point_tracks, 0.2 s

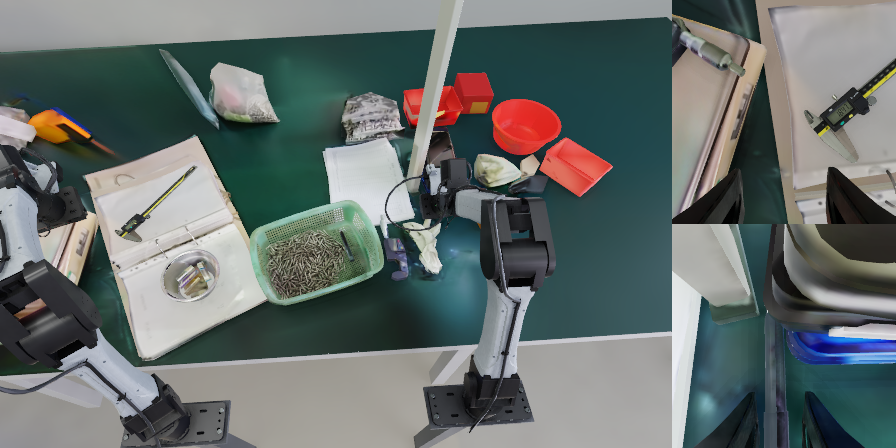R 261 -50 1081, -9 0 100, 99 -15 9, 26. L -578 -20 852, -18 12 98, 92 -33 21, 45. Camera 882, -2 -57 -82
0: (446.3, 203.7, 0.962)
1: (422.2, 207.0, 1.079)
2: (438.0, 204.7, 1.083)
10: (40.8, 206.0, 0.735)
11: (87.1, 210.1, 0.859)
12: (55.2, 219.9, 0.845)

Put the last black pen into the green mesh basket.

0: (444.7, 202.2, 0.966)
1: (420.6, 205.7, 1.083)
2: (436.9, 203.2, 1.087)
10: (40.7, 205.9, 0.735)
11: (87.2, 210.1, 0.859)
12: (55.2, 220.0, 0.845)
